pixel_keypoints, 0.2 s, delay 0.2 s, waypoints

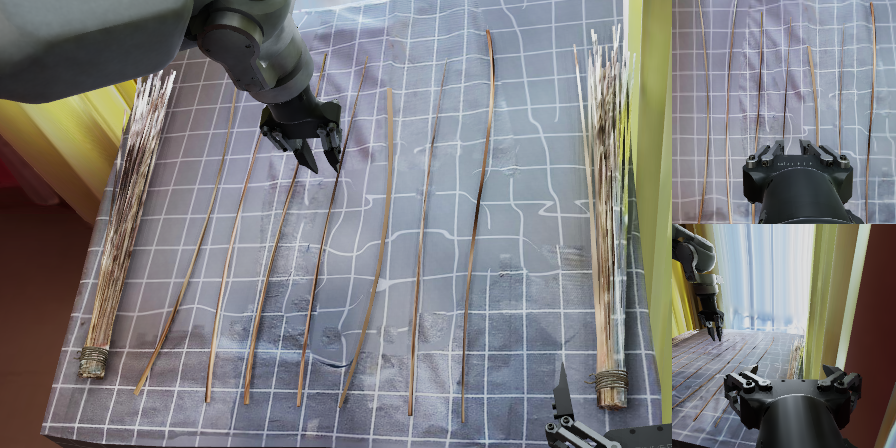R 244 109 709, 6 -67 74, 96 -16 -23, 102. L -13 -70 1024, 26 46 85, 96 -2 -29, 25. Camera 869, -26 -53 -80

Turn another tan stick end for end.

L472330484521417484481419486
